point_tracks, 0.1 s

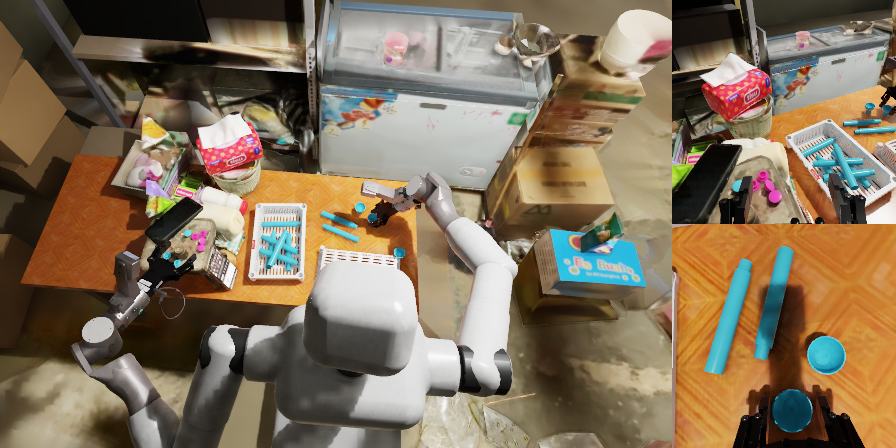R 128 -21 1391, -50 31 81, 20 -87 46, 44. L -398 72 1030, 41 -65 64, 90 41 -17, 70. Camera 1257, 1 -46 -89
0: (394.8, 205.8, 1.294)
1: (371.8, 226.1, 1.376)
2: (374.6, 210.0, 1.406)
10: (145.9, 287.3, 0.953)
11: (194.5, 259.7, 1.023)
12: (165.0, 244.8, 1.038)

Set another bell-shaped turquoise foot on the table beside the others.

0: (394.6, 205.8, 1.294)
1: (371.6, 226.2, 1.377)
2: (374.5, 210.0, 1.406)
